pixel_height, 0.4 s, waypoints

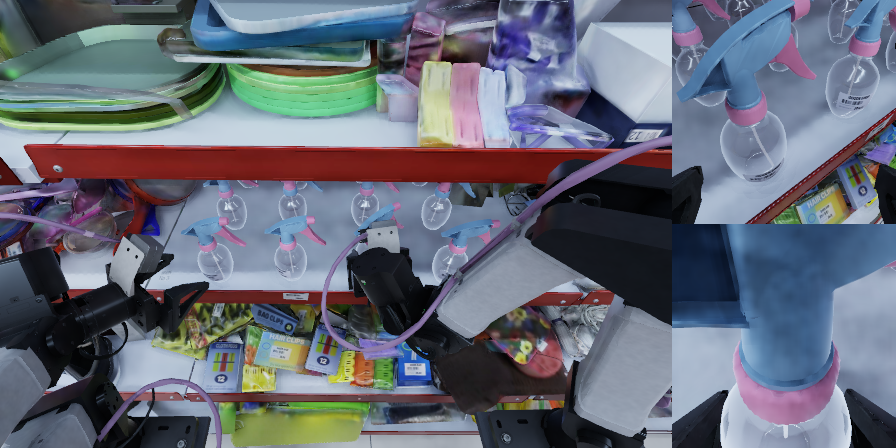R 71 495 379, -13 38 92, 99 -3 15, 60. L -249 440 293, 55 38 74, 80 -1 -60, 89. Camera 558, 0 74 68, 100 -1 0

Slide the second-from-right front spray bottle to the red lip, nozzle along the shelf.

R381259068503540497460 L183274118500500500501
